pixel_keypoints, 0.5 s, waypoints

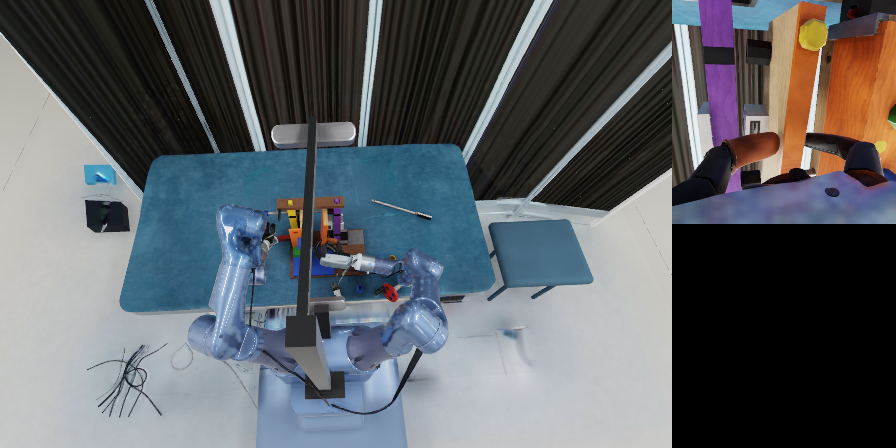R -39 53 1256, -32 -78 53, -95 30 -12, 18, tips 5 105 101, -8 123 134, -13 79 74, -29 85 66, -47 88 59. L -269 -42 1199, -21 -98 3, -16 7 99, 15, tips -3 104 107, 14 122 133, 23 76 91, 36 82 75, 55 87 71. Camera 1265, -1 -48 -88

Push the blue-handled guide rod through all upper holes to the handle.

R500559503492519509486520511t500500500i500499500r500500500l500500500 L431534500424482495424482508t500499502r500500500
